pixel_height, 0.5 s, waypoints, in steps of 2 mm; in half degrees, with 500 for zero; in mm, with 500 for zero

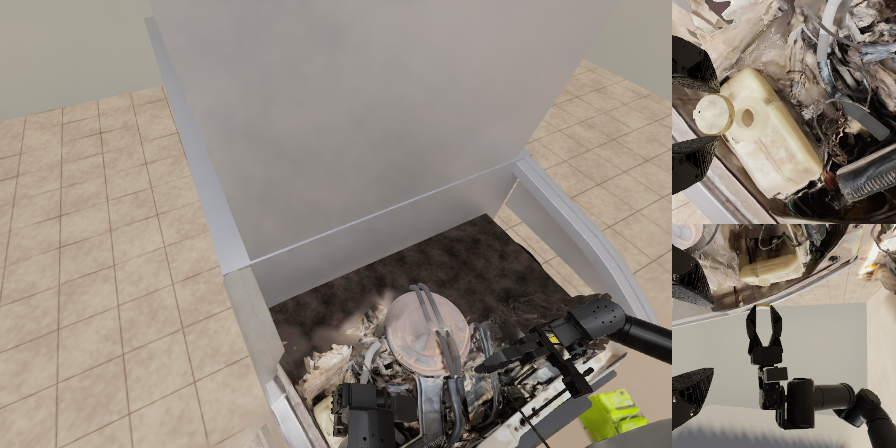R 358 845 219, -96 0 -30, 0 -100 0, 60. L 4 930 129, -17 98 3, -7 2 -100, 41. Camera 1758, 0 78 62, 100 0 0

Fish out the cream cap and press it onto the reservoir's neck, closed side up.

R481367456500500500501 L337419388503500499484
